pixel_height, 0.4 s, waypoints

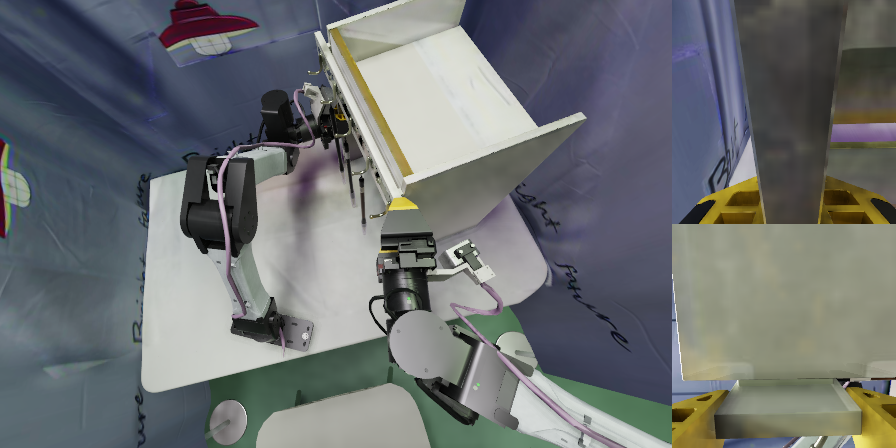R 46 381 152, -1 2 100, 0 100 -2, 61. L -24 549 484, 94 8 33, 33 0 -94, 11. Camera 734, -11 93 35, 99 11 0

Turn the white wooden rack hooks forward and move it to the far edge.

R399209370502500499493 L347112195500499500494
